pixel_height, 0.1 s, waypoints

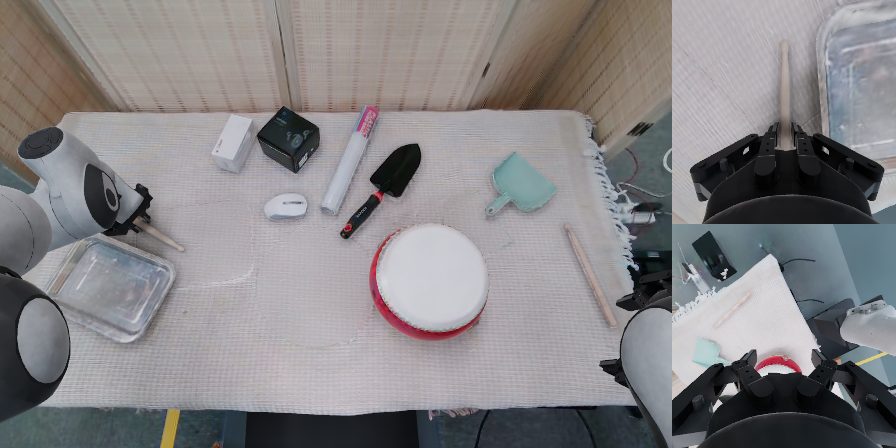R 376 561 64, 1 100 -1, -47 0 -88, 85. L -465 843 351, 0 100 0, -52 0 -86, 21. Camera 869, -1 93 38, 100 1 0

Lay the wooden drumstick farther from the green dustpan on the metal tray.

R617335307500500500500 L140222025500500500479
